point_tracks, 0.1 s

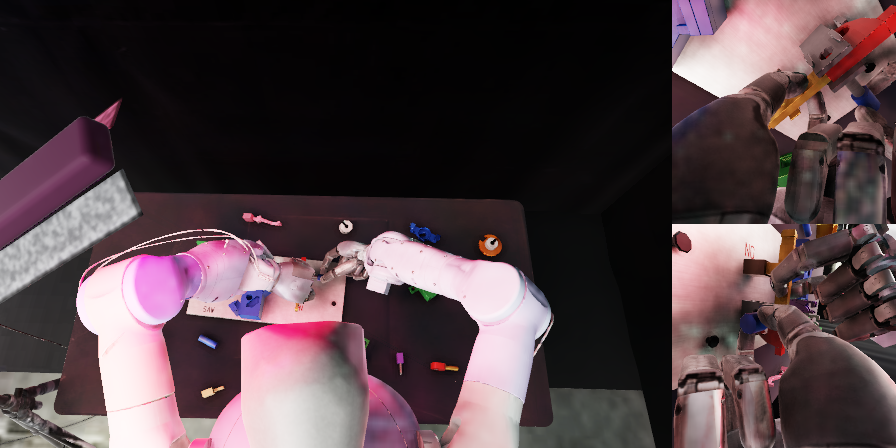R -33 133 1190, -70 65 30, -7 36 -93, 14, tips -47 -78 196, -45 -99 196, -28 -74 101, -8 -76 93, 11 -84 84. L -91 160 1183, 7 8 99, 100 6 -7, 6, tips -42 88 189, -43 102 189, -28 79 96, -7 80 91, 12 87 82. Camera 1201, 0 -41 -91
0: (357.0, 246.5, 1.154)
1: (323.7, 273.6, 1.206)
2: (322.5, 279.8, 1.175)
3: (-0.047, -0.078, 0.196)
4: (-0.045, -0.099, 0.196)
5: (-0.028, -0.074, 0.101)
6: (-0.008, -0.076, 0.093)
7: (0.011, -0.084, 0.084)
10: (292.2, 290.3, 1.064)
11: (305.0, 288.0, 1.182)
12: (294.8, 287.3, 1.184)
13: (-0.042, 0.088, 0.189)
14: (-0.043, 0.102, 0.189)
15: (-0.028, 0.079, 0.096)
16: (-0.007, 0.080, 0.091)
17: (0.012, 0.087, 0.082)

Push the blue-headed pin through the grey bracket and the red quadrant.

0: (355.5, 246.4, 1.154)
1: (322.0, 274.7, 1.200)
2: (321.2, 278.3, 1.181)
10: (292.3, 290.4, 1.064)
11: (303.9, 288.0, 1.182)
12: (296.0, 287.4, 1.184)
13: (-0.042, 0.088, 0.190)
